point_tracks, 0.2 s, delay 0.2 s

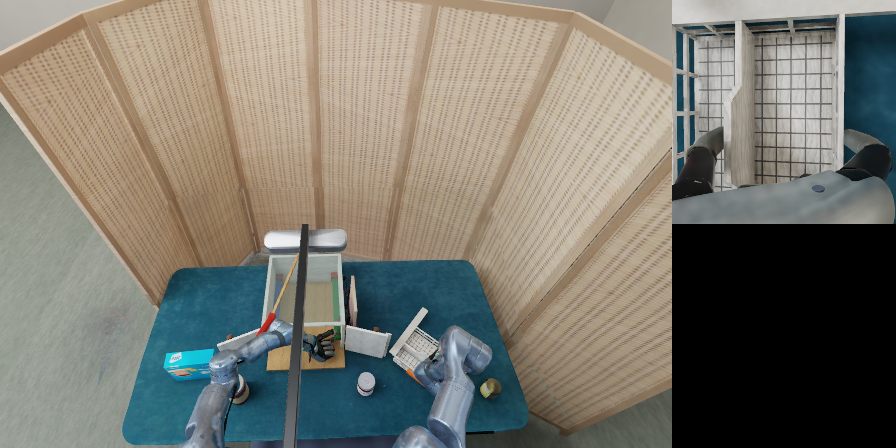R 359 468 1239, -33 58 75, 64 -45 63, 92, tips 8 78 136, 1 157 143, -13 85 74, -31 81 76, -47 82 64. L 6 415 1277, 83 -35 44, -8 71 70, 15, tips -14 94 108, 3 110 143, 13 71 73, 29 75 69, 47 77 66. Camera 1283, 1 -69 -73
0: (453.7, 341.8, 1.150)
1: (427.2, 363.0, 1.204)
2: (441.1, 342.0, 1.275)
3: (0.008, 0.078, 0.136)
4: (0.001, 0.157, 0.143)
5: (-0.013, 0.085, 0.074)
6: (-0.031, 0.081, 0.076)
7: (-0.047, 0.082, 0.064)
10: (309.9, 350.5, 1.224)
11: (337.1, 336.5, 1.289)
12: (337.8, 332.0, 1.264)
13: (-0.014, 0.094, 0.108)
14: (0.003, 0.110, 0.143)
15: (0.013, 0.071, 0.073)
16: (0.029, 0.075, 0.069)
17: (0.047, 0.077, 0.066)

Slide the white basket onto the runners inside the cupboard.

0: (455.1, 338.9, 1.139)
1: (431.2, 355.9, 1.208)
2: (439.7, 343.1, 1.250)
10: (309.9, 350.4, 1.224)
11: (337.2, 335.3, 1.284)
12: (337.7, 332.8, 1.270)
13: (-0.014, 0.094, 0.109)
